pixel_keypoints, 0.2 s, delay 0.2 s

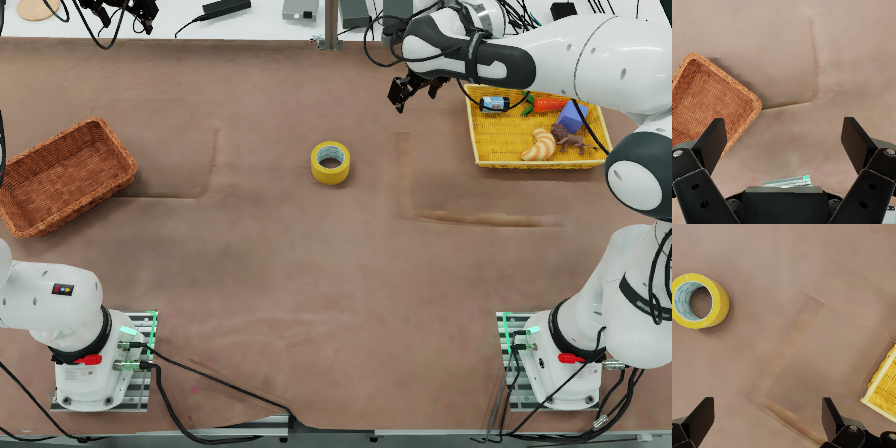R 184 -279 1093, -3 44 90, 87 -42 24, 88. L -430 -406 978, -3 43 90, 98 19 -6, 88. Camera 1129, 2 -45 -89

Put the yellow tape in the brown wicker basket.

R592271497563342496600315497
